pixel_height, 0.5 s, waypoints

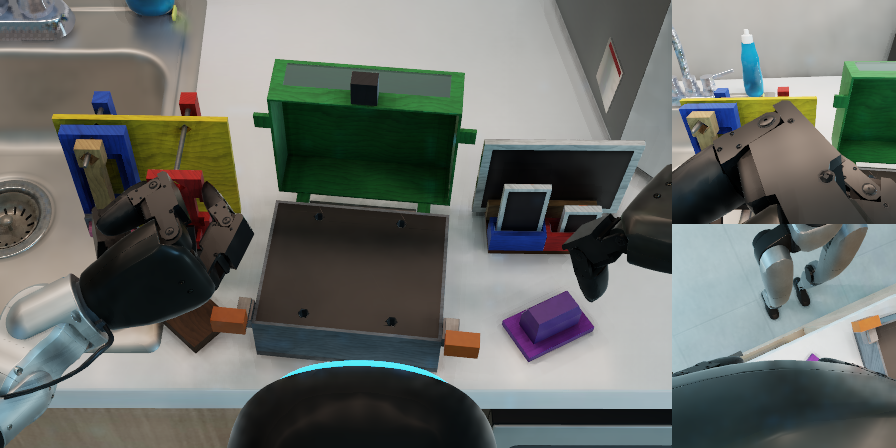R 210 607 366, -21 95 -24, -90 -10 42, 54, tips -43 49 123, -42 111 117, -61 44 48. L -139 605 473, 0 26 96, 100 3 -1, 42, tips 40 61 123, 43 111 118, 60 45 48. Camera 757, -1 81 59, 100 2 0

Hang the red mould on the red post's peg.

R634307150500500500506t500500500i500500500 L178189153501499499486i500500500
